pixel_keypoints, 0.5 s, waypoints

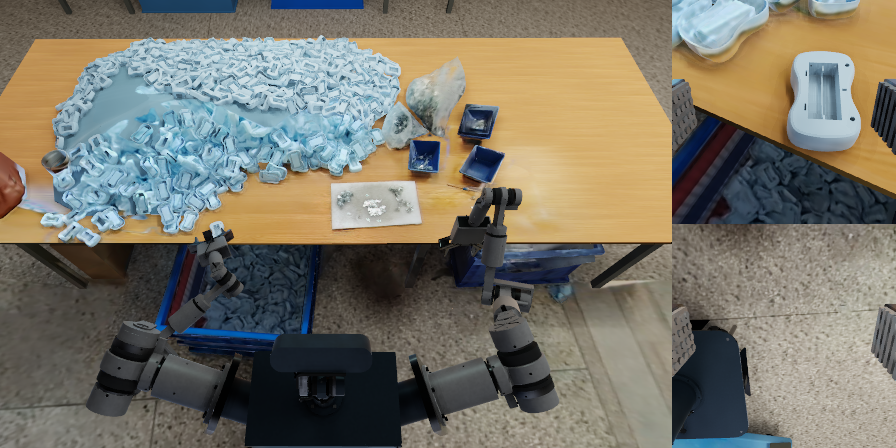R 405 97 1335, 3 53 85, 100 0 -3, 81. L -448 40 1433, -35 -31 88, 91 -35 24, 81. Camera 1306, 0 -52 -86

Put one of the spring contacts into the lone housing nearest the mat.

R630516499 L384537504395508501368521504
